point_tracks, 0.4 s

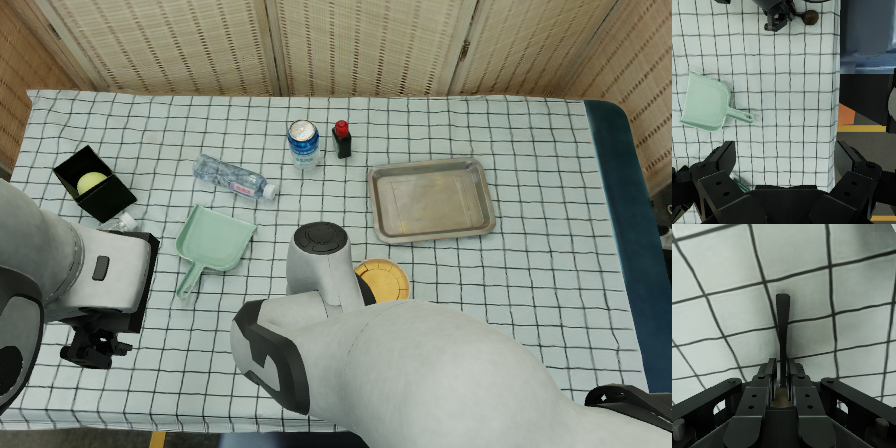R -47 235 809, -8 67 74, 96 24 -11, 11. L -252 105 548, 2 38 93, -6 92 -38, 85. Camera 858, -1 -39 -92
0: (313.3, 319.7, 0.720)
1: (302.2, 351.0, 0.810)
2: (318.4, 355.7, 0.807)
10: (77.3, 284.4, 0.437)
11: (121.1, 352.9, 0.528)
12: (140.7, 268.0, 0.568)

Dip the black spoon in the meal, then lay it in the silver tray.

0: (312.6, 321.6, 0.716)
1: (304.4, 353.7, 0.806)
2: (315.0, 356.7, 0.804)
